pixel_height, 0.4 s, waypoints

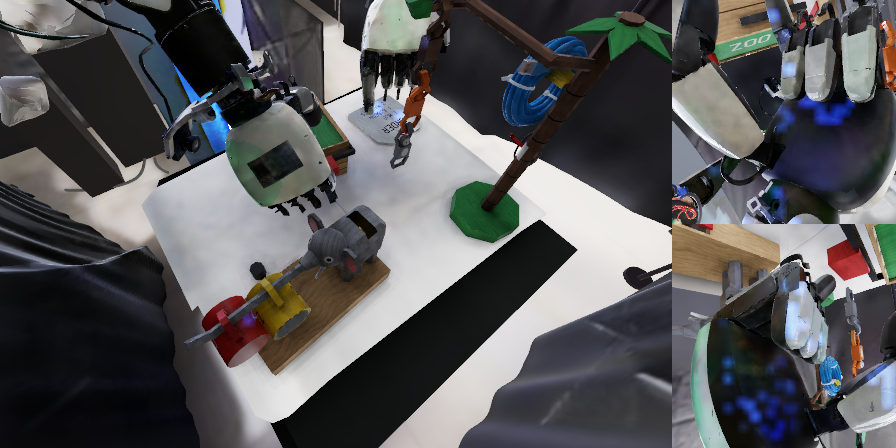R -18 300 307, 47 56 68, -31 -62 72, 56, tips 12 111 79, 15 29 84, 15 73 13, 34 72 4, 50 73 -9. L 64 323 452, -61 79 2, -4 -1 -100, 43, tips 34 -110 69, 34 -40 71, 19 -73 9, 32 -72 -5, 47 -70 -19. Camera 402, 2 85 52, 100 -2 0

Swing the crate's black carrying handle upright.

R320148102500500500497t500500500i500500500l500500500 L394107058509468500505t500501500i500499500
